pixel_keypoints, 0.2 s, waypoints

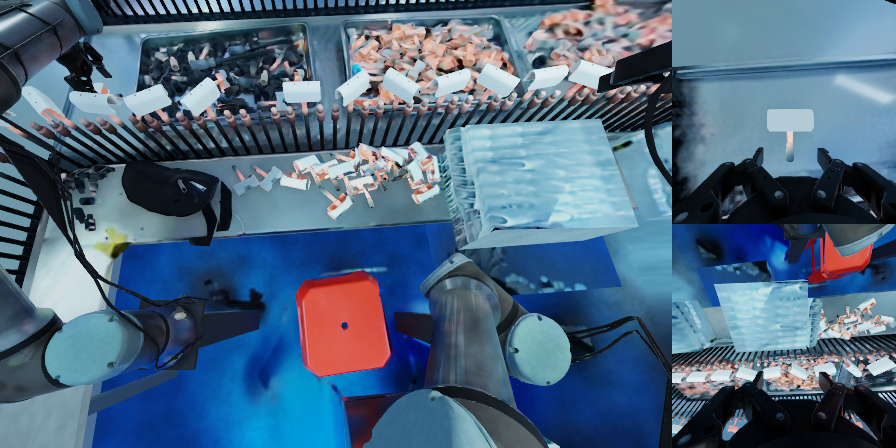R 424 -199 383, 0 -18 98, -100 -1 0, 88. L -734 -431 850, -1 30 95, 0 -95 30, 86. Camera 730, 1 -30 -96

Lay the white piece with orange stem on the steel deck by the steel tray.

L213214413259250428249297422
